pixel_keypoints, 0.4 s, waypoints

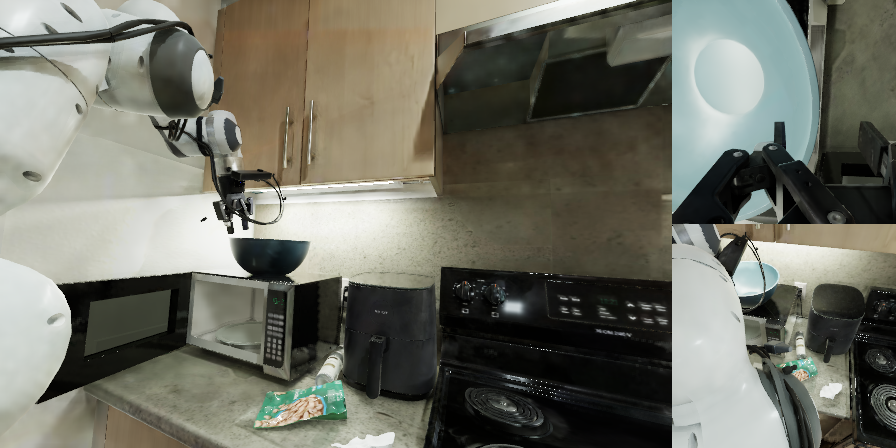R -307 16 848, 9 98 16, -43 18 -88, 57. Camera 391, 4 -100 8

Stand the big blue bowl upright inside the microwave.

R400475506414526503399534514
